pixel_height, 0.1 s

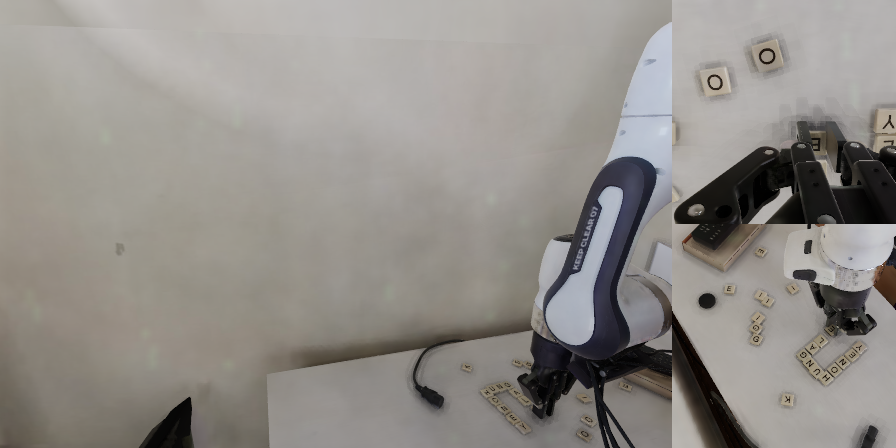R 395 527 488, 2 100 -2, -94 1 -34, 18. Camera 545, 0 30 95, 100 0 0

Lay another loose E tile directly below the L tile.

R539407016502497502482
